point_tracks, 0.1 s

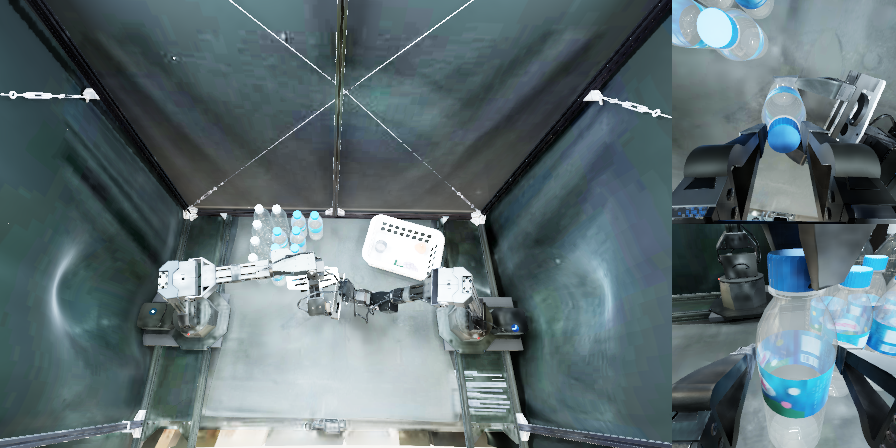R -85 230 1146, -99 -13 6, 15 -89 44, 62. L -69 196 1081, -2 45 89, 98 -15 10, 28. Camera 1252, 2 -45 -90
0: (346.1, 297.8, 1.139)
1: (308.4, 304.7, 1.128)
2: (312.8, 280.8, 1.164)
10: (312.9, 273.7, 0.974)
11: (321.7, 284.7, 1.084)
12: (306.7, 287.2, 1.079)

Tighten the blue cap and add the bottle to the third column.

0: (347.4, 297.4, 1.140)
1: (309.8, 304.2, 1.129)
2: (314.2, 280.2, 1.166)
10: (312.8, 272.8, 0.976)
11: (319.8, 283.7, 1.085)
12: (308.5, 285.8, 1.081)
